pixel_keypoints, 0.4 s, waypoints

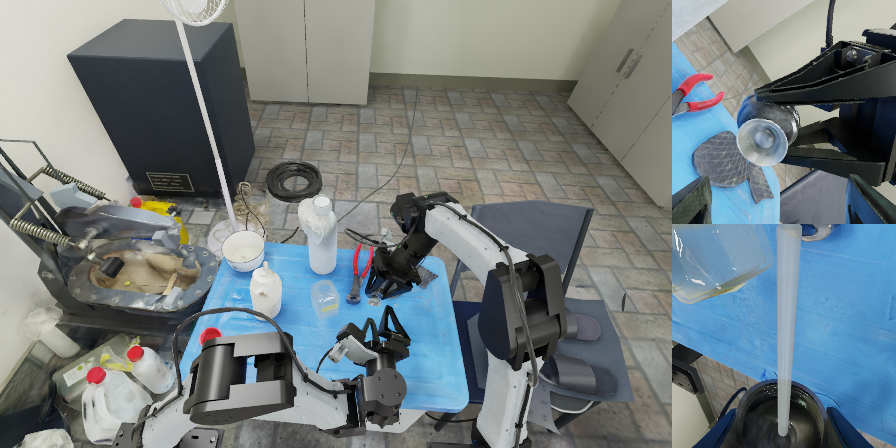R 91 150 763, -51 74 45, 86 38 34, 39. L 91 200 719, 5 -72 69, 53 -57 -63, 63. Camera 791, 2 -69 -72

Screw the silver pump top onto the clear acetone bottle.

R572544500536597509544602491 L541687574551599570530620561
